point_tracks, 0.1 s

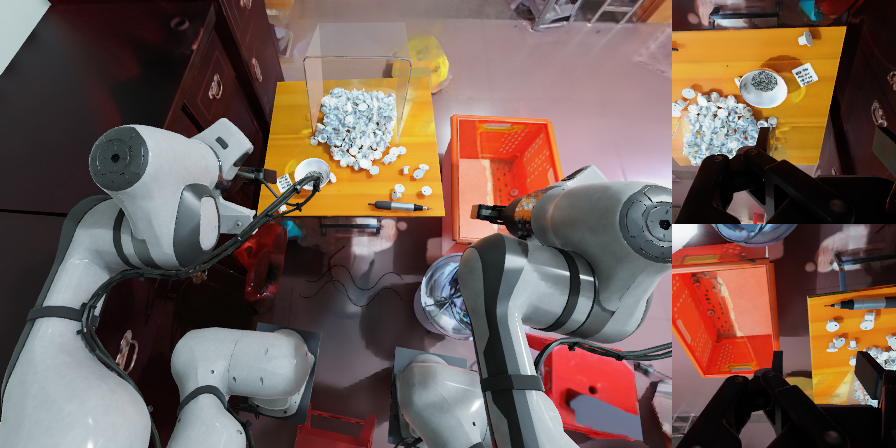R 330 -16 596, 12 -5 99, -98 -15 11, 66. L -189 -101 642, 11 -10 99, -99 -4 11, 89. Camera 845, -7 -38 -92
0: (527.8, 217.7, 0.477)
1: (518.6, 219.2, 0.592)
2: (474.8, 213.0, 0.601)
10: (223.6, 174.4, 0.523)
11: (227.1, 177.7, 0.648)
12: (274.4, 178.9, 0.636)

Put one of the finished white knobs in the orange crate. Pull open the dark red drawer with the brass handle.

0: (484.2, 188.0, 0.547)
1: (481.2, 202.4, 0.660)
2: (446.6, 194.7, 0.671)
10: (224.2, 139.5, 0.558)
11: (222.0, 161.0, 0.679)
12: (266.9, 149.0, 0.678)
